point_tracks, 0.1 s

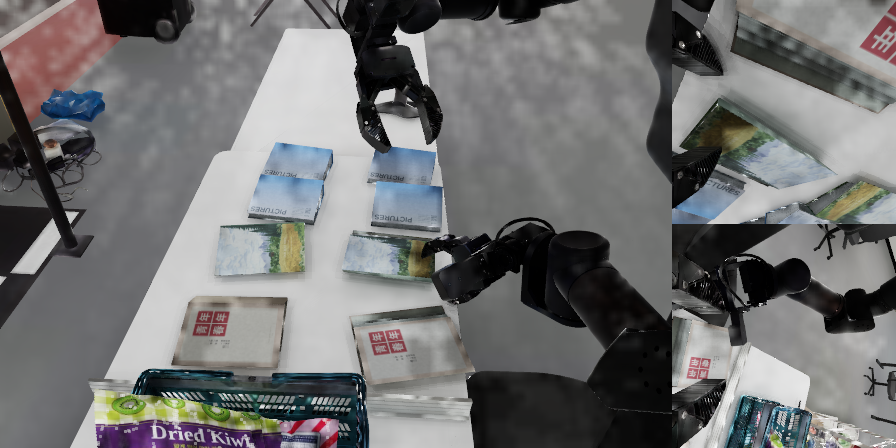R 112 -125 827, 27 94 -21, -94 21 -26, 68. L 195 96 1043, -39 23 89, -42 -90 5, 74. Camera 764, 0 -78 -63
0: (386.1, 74.3, 0.852)
1: (434.2, 138.1, 0.839)
2: (382.6, 148.1, 0.816)
10: (474.4, 263.0, 0.936)
11: (425.9, 251.7, 1.045)
12: (446.8, 295.4, 1.040)

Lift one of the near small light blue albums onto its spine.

0: (386.1, 74.4, 0.852)
1: (434.6, 138.1, 0.839)
2: (382.2, 148.2, 0.816)
10: (476.3, 263.4, 0.936)
11: (427.8, 251.9, 1.046)
12: (448.9, 296.0, 1.041)
